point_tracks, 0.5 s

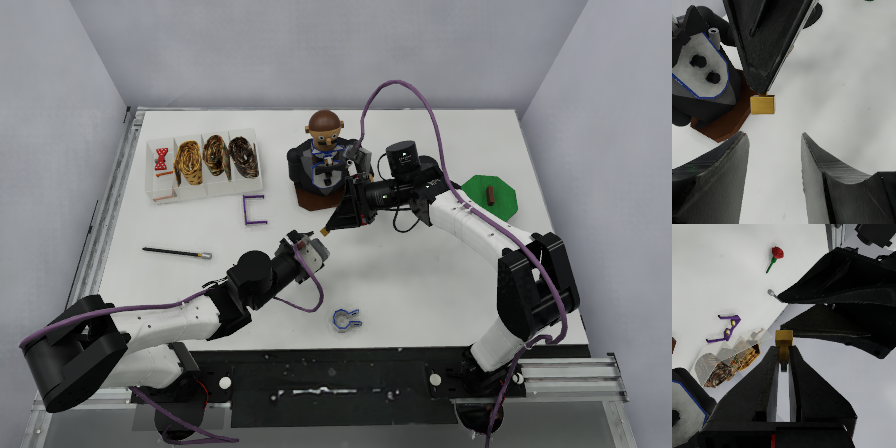R -8 -4 899, -93 16 32, -29 19 -94, 8. L -39 38 906, 69 -56 46, 65 76 -4, 38. Camera 962, 3 -50 -87
0: (388.4, 212.1, 0.861)
1: (334.0, 220.8, 0.912)
2: (330.0, 223.4, 0.886)
10: (273.9, 277.8, 0.851)
11: (326.5, 253.0, 0.905)
12: (308.5, 231.6, 0.907)

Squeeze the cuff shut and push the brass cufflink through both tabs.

0: (388.4, 212.1, 0.860)
1: (333.4, 221.2, 0.908)
2: (330.5, 223.0, 0.890)
10: (279.8, 269.7, 0.848)
11: (332.8, 244.0, 0.897)
12: (313.9, 222.3, 0.899)
